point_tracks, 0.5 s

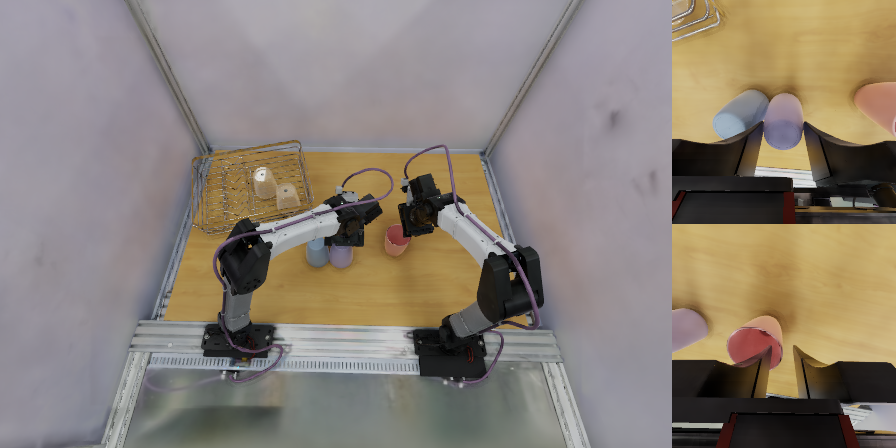R 234 28 967, -10 15 98, 98 -15 12, 34. L 19 54 950, -5 8 100, 100 3 5, 62. Camera 945, 0 -52 -86
0: (424.6, 227.8, 0.849)
1: (402.0, 234.2, 0.964)
2: (418.2, 231.6, 0.970)
10: (345.5, 240.6, 0.830)
11: (355.4, 241.7, 0.952)
12: (329.0, 241.1, 0.948)

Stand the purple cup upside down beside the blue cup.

0: (422.7, 228.1, 0.857)
1: (401.0, 233.6, 0.973)
2: (415.9, 231.4, 0.978)
10: (346.4, 240.1, 0.835)
11: (351.0, 241.1, 0.956)
12: (336.1, 240.9, 0.954)
